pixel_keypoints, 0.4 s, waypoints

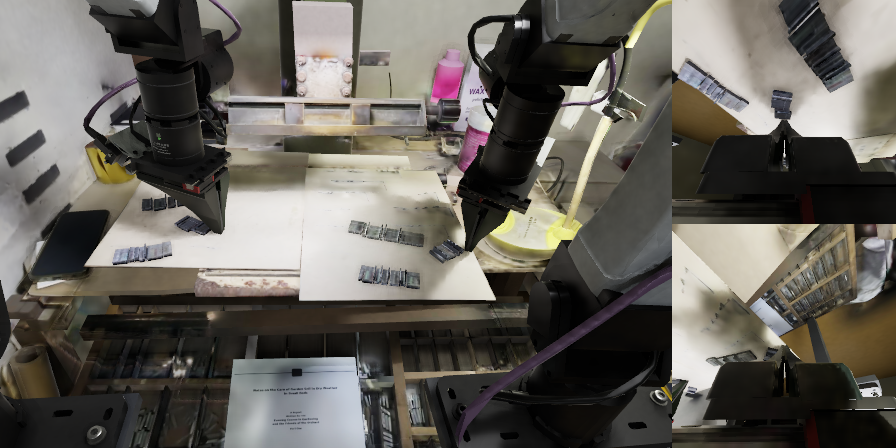R 178 19 530, -2 70 71, 83 41 -38, 0. L -161 -2 534, -8 79 61, 36 -54 76, 0. Camera 347, 4 -79 -61

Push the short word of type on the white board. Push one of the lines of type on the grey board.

R647414485616525482631535480 L351366518369481521360494523
